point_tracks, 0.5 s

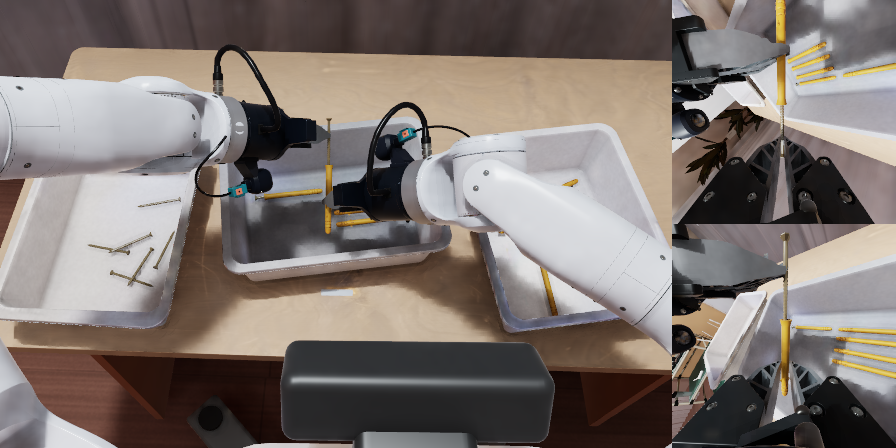R -7 -30 842, -70 6 72, 72 -4 70, 7. L -17 -125 830, 72 -8 69, -70 -6 71, 3. Camera 835, 0 -51 -86
0: (398.5, 193.2, 0.756)
1: (323.3, 201.7, 0.832)
2: (337.7, 201.5, 0.851)
10: (250.8, 128.3, 0.747)
11: (317.7, 130.9, 0.838)
12: (329.4, 130.1, 0.822)

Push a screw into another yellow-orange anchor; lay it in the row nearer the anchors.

0: (398.5, 192.9, 0.756)
1: (325.2, 201.5, 0.835)
2: (335.8, 201.3, 0.849)
10: (251.1, 140.2, 0.747)
11: (318.6, 141.2, 0.838)
12: (328.9, 140.6, 0.823)
